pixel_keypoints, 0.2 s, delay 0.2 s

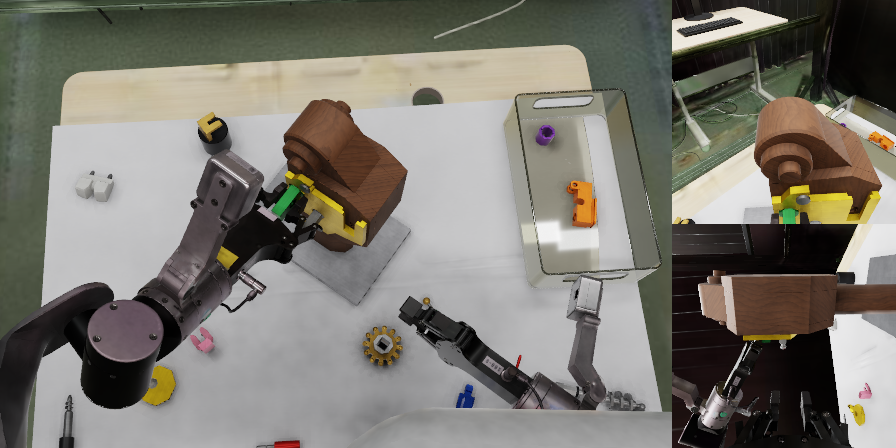R 84 96 776, -79 -56 25, 3 37 93, 20. L -53 -23 777, 49 -52 70, 81 56 -16, 20. Camera 964, 0 -32 -95

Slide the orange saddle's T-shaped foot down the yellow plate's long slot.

R678732500583620474580644524 L376570490463493491429458492
